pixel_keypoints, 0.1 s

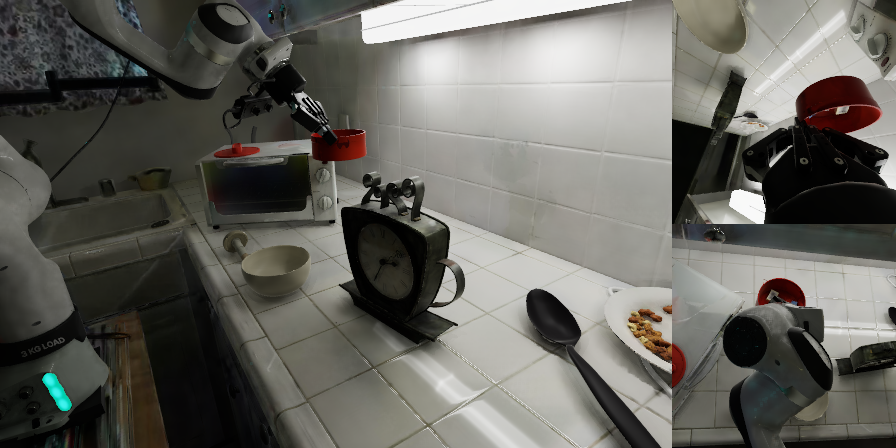R -11 -179 802, 66 75 11, 27 -36 89, 6. Camera 381, -8 -93 -37

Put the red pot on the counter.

R461328478498399474501396467
